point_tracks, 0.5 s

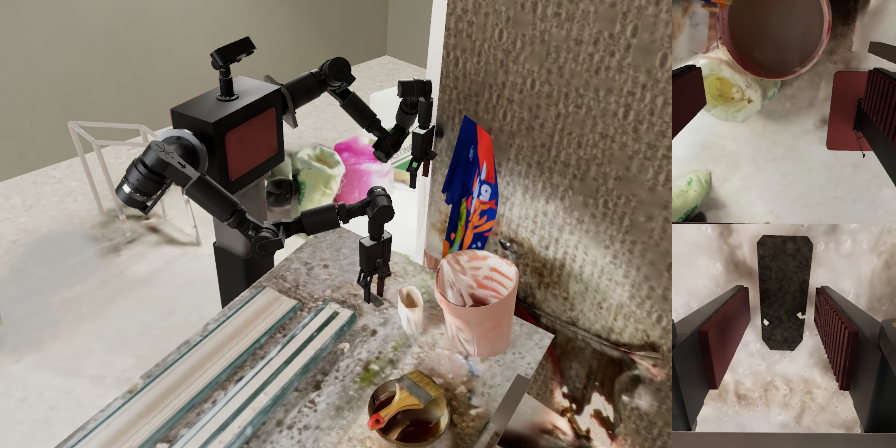R 115 219 1924, 1 82 57, -82 33 -47, 40. L 295 -148 2240, 0 82 58, -56 48 -68, 86. Camera 1281, 0 -83 -56
0: (374.8, 264.6, 1.856)
1: (381.4, 291.7, 1.938)
2: (365.8, 299.2, 1.910)
10: (421.6, 152.8, 2.171)
11: (411.8, 189.0, 2.205)
12: (425.8, 176.1, 2.276)

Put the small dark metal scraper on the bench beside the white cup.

0: (374.6, 264.8, 1.854)
1: (378.9, 293.1, 1.932)
2: (367.5, 298.4, 1.912)
10: (421.7, 152.5, 2.173)
11: (411.9, 188.7, 2.207)
12: (425.9, 175.9, 2.278)
